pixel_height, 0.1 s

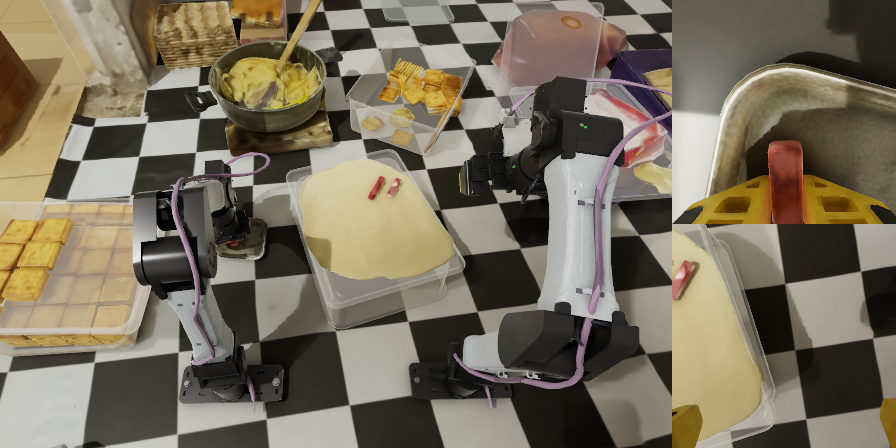R 302 535 452, -1 89 46, 100 -1 3, 94. L -243 825 513, -5 98 19, 97 0 25, 15. Camera 842, 1 83 56, 100 -2 0

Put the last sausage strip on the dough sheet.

R498184307500500500501 L230230055498500500497
